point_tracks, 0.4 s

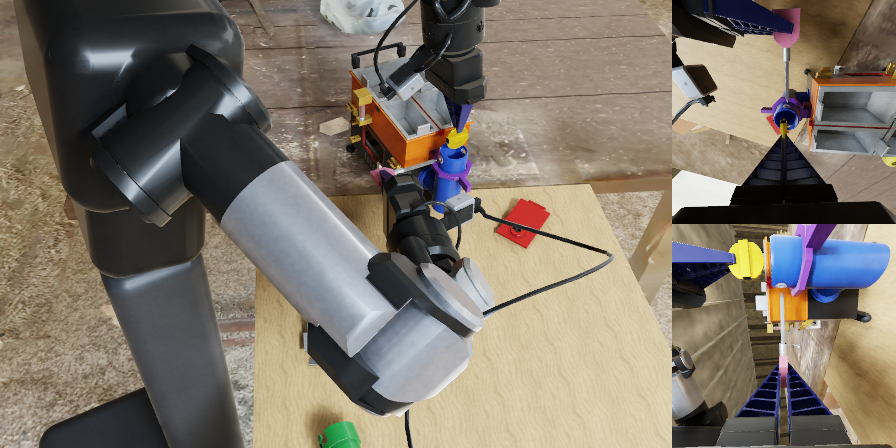R 78 -76 1061, -14 -63 76, 5 76 65, 10. L 195 -155 1056, 11 74 66, -39 -58 72, 3. Camera 895, 0 -69 -73
0: (401.0, 223.9, 0.970)
1: (384.5, 169.2, 1.052)
2: (384.6, 184.1, 1.071)
10: (458.2, 59.6, 0.977)
11: (453.8, 124.1, 1.064)
12: (461.3, 130.8, 1.048)

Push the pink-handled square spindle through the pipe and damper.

0: (401.1, 223.9, 0.970)
1: (384.7, 171.6, 1.055)
2: (384.8, 181.6, 1.068)
10: (457.5, 64.4, 0.983)
11: (452.8, 128.2, 1.070)
12: (459.4, 134.2, 1.056)
